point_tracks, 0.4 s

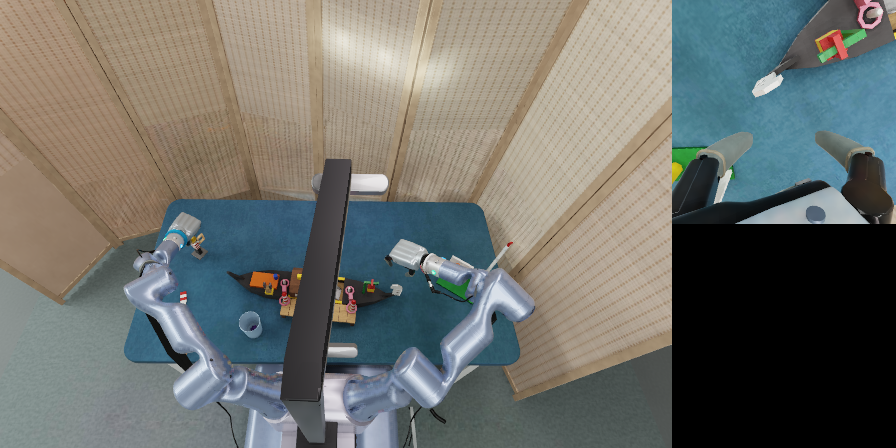R 211 152 1252, -2 55 83, -80 -51 32, 49, tips 3 64 133, 5 135 140, -7 87 84, -25 86 81, -44 91 80. L -532 54 1373, -22 50 84, 24 -81 54, 18, tips -1 72 135, 1 116 142, 11 83 87, 29 83 82, 48 89 80. Camera 1333, 2 -55 -83
0: (405.1, 251.6, 1.151)
1: (407.7, 274.8, 1.241)
2: (390.1, 263.4, 1.263)
3: (0.003, 0.064, 0.133)
4: (0.005, 0.135, 0.140)
5: (-0.007, 0.087, 0.084)
6: (-0.025, 0.086, 0.081)
7: (-0.044, 0.091, 0.080)
10: (187.8, 222.3, 1.272)
11: (194.0, 234.3, 1.383)
12: (189.3, 242.9, 1.362)
13: (-0.001, 0.072, 0.135)
14: (0.001, 0.116, 0.142)
15: (0.011, 0.083, 0.087)
16: (0.029, 0.083, 0.082)
17: (0.048, 0.089, 0.080)

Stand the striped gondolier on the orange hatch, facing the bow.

0: (406.1, 243.2, 1.204)
1: (409.2, 266.5, 1.293)
2: (390.9, 254.8, 1.316)
3: (0.003, 0.065, 0.133)
10: (196.6, 224.2, 1.239)
11: (202.2, 237.5, 1.347)
12: (198.9, 241.8, 1.337)
14: (0.001, 0.115, 0.142)
